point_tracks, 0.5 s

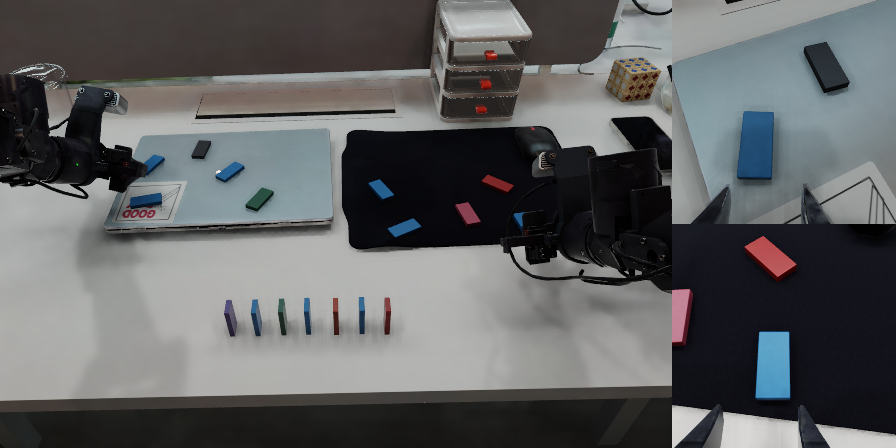R 269 7 696, -11 -8 99, 99 -12 10, 36. L -306 -85 793, 35 -4 94, 92 21 -33, 36. Camera 520, -3 -74 -68
0: (596.1, 239.3, 0.577)
1: (520.8, 232.1, 0.693)
2: (561.7, 226.9, 0.699)
10: (64.0, 161.7, 0.681)
11: (145.6, 170.2, 0.784)
12: (116.1, 163.7, 0.803)

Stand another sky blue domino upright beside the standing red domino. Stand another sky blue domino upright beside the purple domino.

0: (594.1, 238.6, 0.580)
1: (519.0, 229.6, 0.696)
2: (560.2, 223.6, 0.701)
10: (64.7, 162.0, 0.686)
11: (146.6, 169.0, 0.788)
12: (116.9, 161.0, 0.807)
